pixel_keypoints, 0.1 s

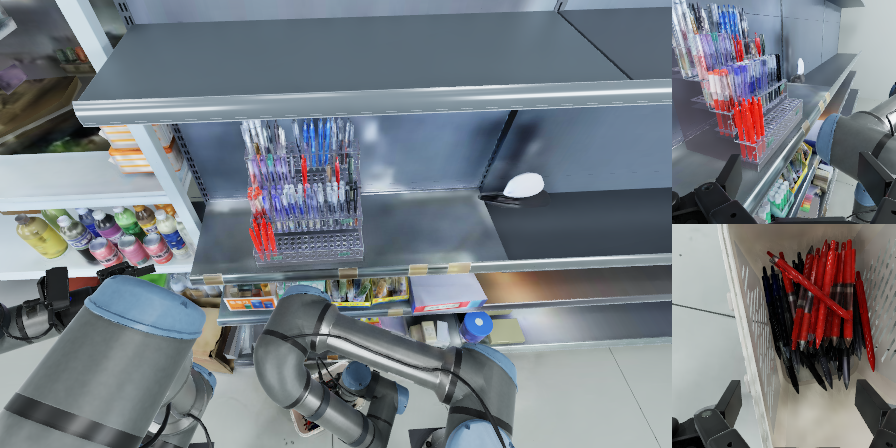R 19 617 1218, -14 64 75, -25 -76 60, 86. L -361 125 723, 87 -25 42, 47 69 -55, 88. Camera 1525, -1 -62 -78

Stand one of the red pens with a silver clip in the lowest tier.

R511751501507780511503751491 L258621500331623500321561500
